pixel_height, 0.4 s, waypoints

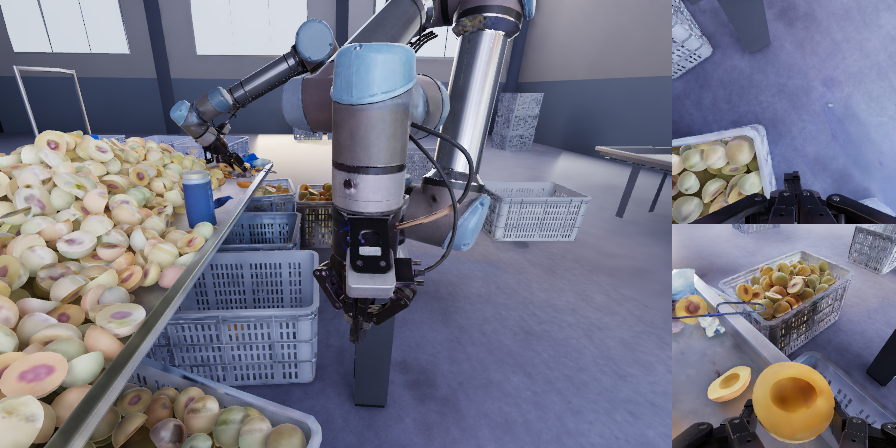R -384 294 1300, 43 75 51, 77 0 -64, 63. L 32 284 333, -1 100 -1, 86 1 -52, 0. Camera 804, 0 38 93, 100 -1 0

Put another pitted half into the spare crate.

R253177517499465500499 L359332520
